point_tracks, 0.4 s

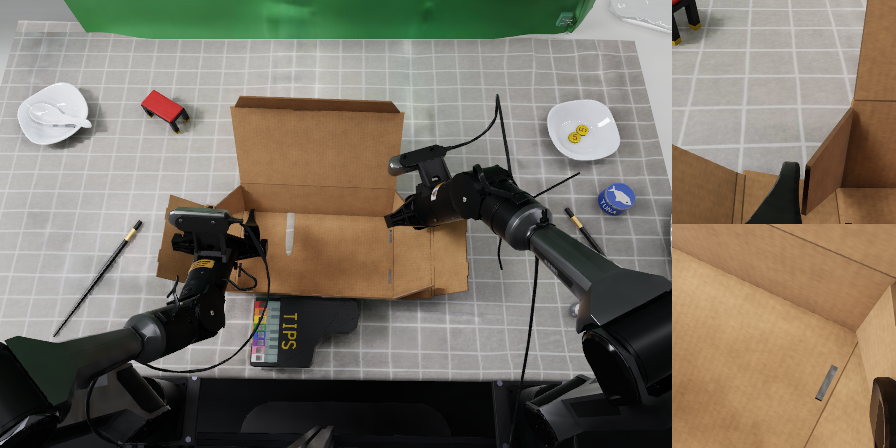R 123 -18 838, -28 11 95, 91 -29 30, 3. L -173 -14 828, 7 -64 77, 100 6 -3, 63. Camera 856, -2 -34 -94
0: (444.8, 202.2, 0.723)
1: (404.2, 215.1, 0.834)
2: (415.9, 211.2, 0.841)
10: (212.1, 267.0, 0.736)
11: (255.8, 217.4, 0.827)
12: (205.6, 214.2, 0.830)

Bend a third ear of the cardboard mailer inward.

0: (445.3, 220.7, 0.722)
1: (405.2, 222.3, 0.835)
2: (415.6, 218.2, 0.840)
10: (200.4, 278.1, 0.721)
11: (239.4, 228.2, 0.820)
12: (188.1, 231.2, 0.820)
